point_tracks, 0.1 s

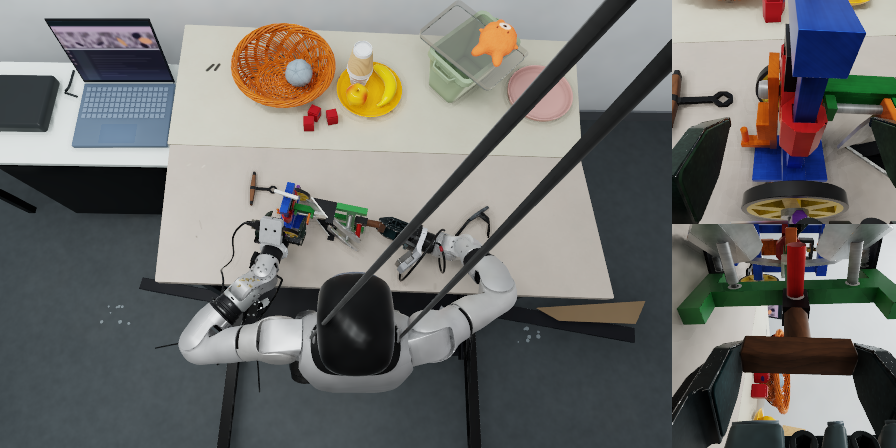R 111 2 1011, -92 -37 11, 2 -32 -95, 59. L -119 -14 1015, 24 -75 62, 97 19 -14, 80. Camera 1046, 1 -31 -95
0: (429.3, 243.4, 0.998)
1: (380.3, 230.1, 1.049)
2: (384.2, 219.6, 0.974)
10: (270.3, 257.5, 0.940)
11: (306.8, 222.1, 1.008)
12: (267.4, 214.2, 1.022)

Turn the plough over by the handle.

0: (429.7, 242.8, 0.994)
1: (381.0, 228.7, 1.028)
2: (383.4, 221.0, 0.994)
10: (270.4, 257.4, 0.940)
11: (307.3, 222.1, 1.008)
12: (267.3, 214.1, 1.022)
